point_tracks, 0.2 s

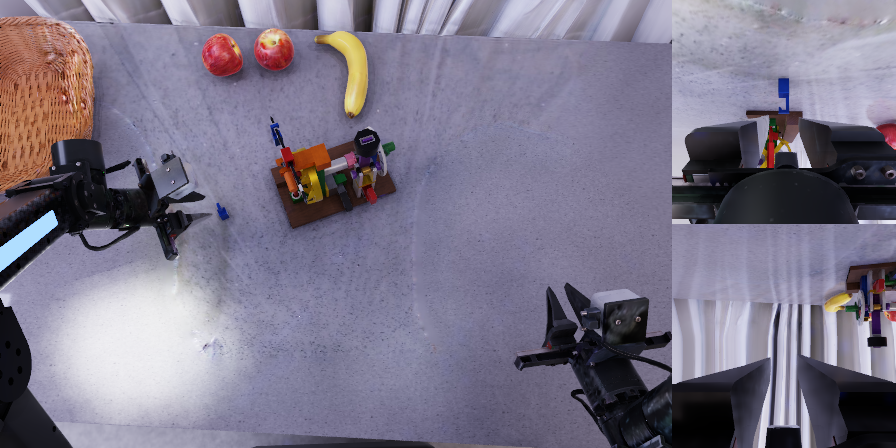R 280 89 580, -12 -71 69, -99 13 -4, 21. L -219 -27 751, 65 -5 76, -42 -86 30, 32. Camera 766, 0 -34 -94
0: (611.6, 387.3, 0.497)
1: (576.5, 293.0, 0.581)
2: (544.8, 297.4, 0.579)
10: (126.5, 209.2, 0.660)
11: (194.9, 193.9, 0.759)
12: (205.4, 221.0, 0.744)

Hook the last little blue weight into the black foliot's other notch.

0: (611.6, 387.3, 0.497)
1: (576.2, 293.1, 0.581)
2: (545.1, 297.4, 0.579)
10: (131.9, 209.3, 0.667)
11: (198.0, 192.0, 0.766)
12: (209.6, 219.3, 0.751)
